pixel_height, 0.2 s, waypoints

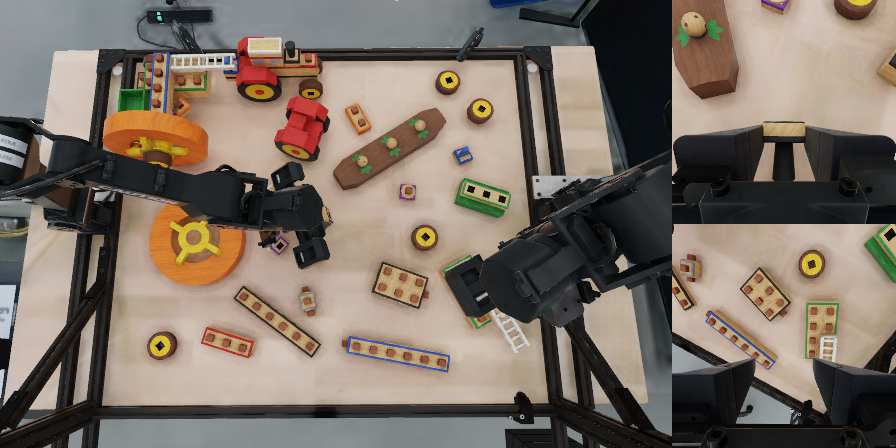R 211 552 45, -15 98 -10, 87 18 45, 51. L -25 742 164, 55 82 14, 31 -4 -95, 31. Camera 805, 0 98 20, 100 0 0

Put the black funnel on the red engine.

R488271253500500500501 L323224102489487493469
